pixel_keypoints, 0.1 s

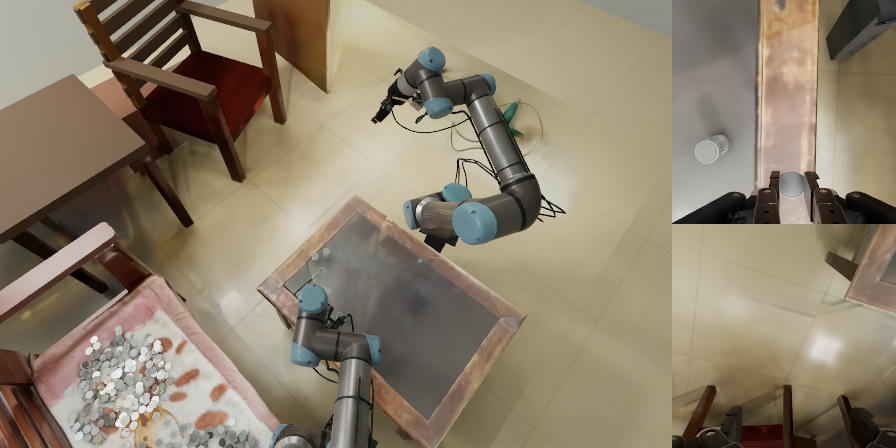R 153 -404 1325, -43 25 87, -43 79 -44, 88. L -60 341 1189, -1 49 87, -66 65 -38, 23. Camera 1373, 0 -50 -87

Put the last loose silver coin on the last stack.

L495625517492645519496638512
